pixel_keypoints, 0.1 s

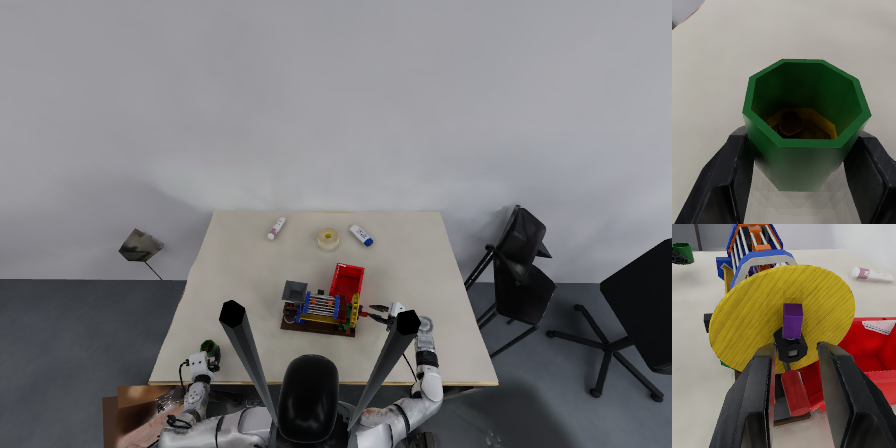R 119 296 923, -92 -18 35, 36 -76 54, 21. L -440 440 958, -16 -47 87, 99 -11 11, 46. Camera 1061, 1 -65 -76

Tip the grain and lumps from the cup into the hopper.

R571647500533637503537624497 L365719500383669494377669502
